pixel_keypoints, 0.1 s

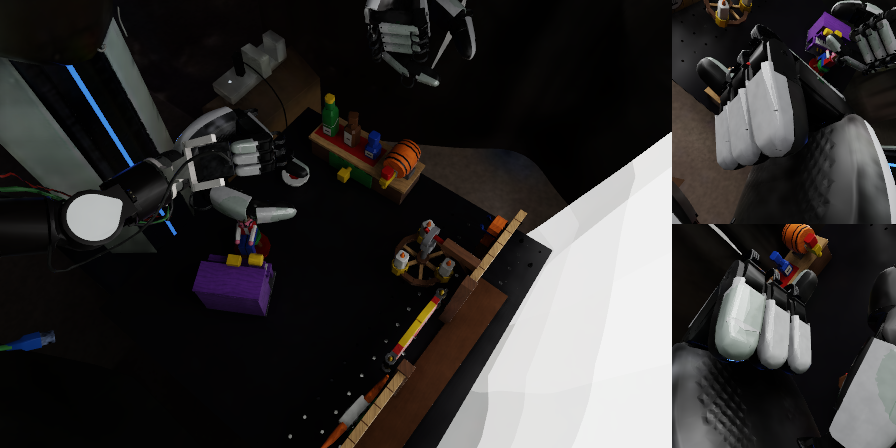R -57 -47 599, 74 47 47, -23 85 -48, 45, tips 38 107 71, 39 37 77, 24 75 5, 40 72 -8, 55 71 -20. L 154 -218 628, 63 75 21, -77 63 5, 39, tips 17 -104 82, 17 -40 84, 14 -73 18, 31 -74 7, 48 -74 -3. Camera 665, 0 -48 -88

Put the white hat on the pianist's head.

R379344542460386552448452547t500501500i500499500 L560151500594285500630239500t500501500m500500500
